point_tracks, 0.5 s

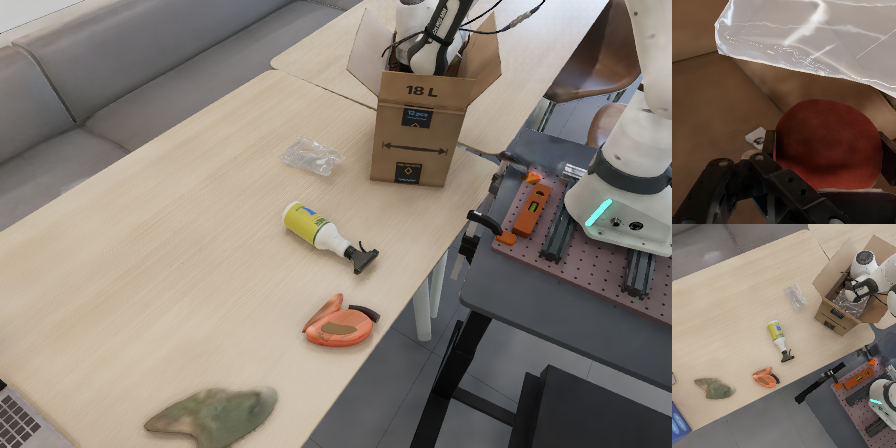R 225 -379 1324, 13 44 89, -77 62 -19, 70. Camera 848, 1 -66 -75
0: (411.6, 67.7, 1.217)
1: (421.8, 89.4, 1.333)
2: (399.8, 106.3, 1.316)

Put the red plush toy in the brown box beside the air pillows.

0: (409.1, 75.5, 1.238)
1: (414.4, 99.6, 1.350)
2: (401.9, 108.8, 1.341)
